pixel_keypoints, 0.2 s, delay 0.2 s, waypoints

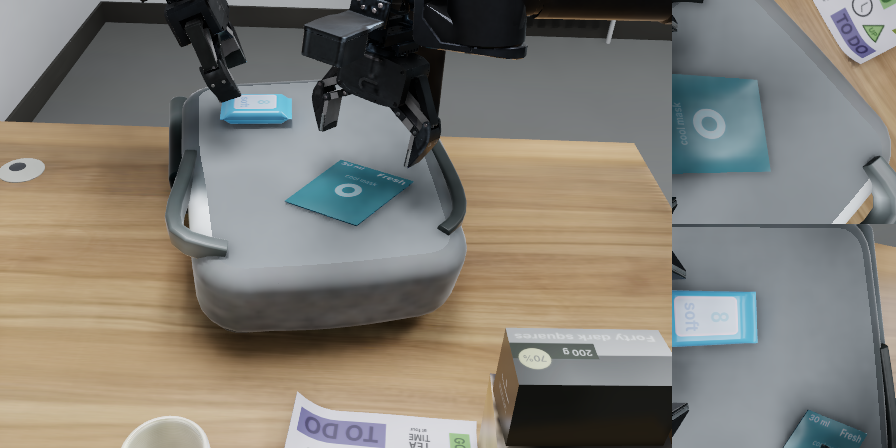R -127 -177 927, 36 74 57, 3 61 -79, 86. L 34 -75 829, -17 86 47, -81 -40 44, 107. Camera 609, 2 -80 -60

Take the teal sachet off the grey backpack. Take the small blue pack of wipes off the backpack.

R361157511407257510402313517 L543247496479375496571435494
